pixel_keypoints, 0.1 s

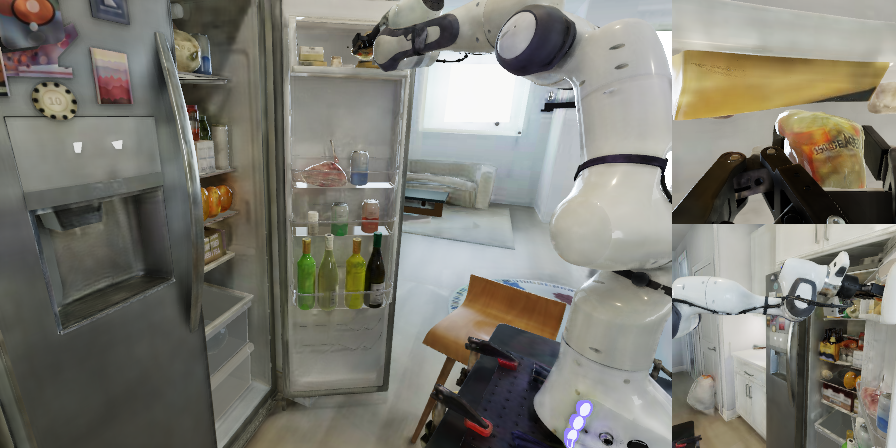R 90 -563 1156, -40 -6 91, -91 8 -40, 57. Camera 1334, 3 -95 -30

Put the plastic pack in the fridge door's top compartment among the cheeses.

R540226524528247515517246529
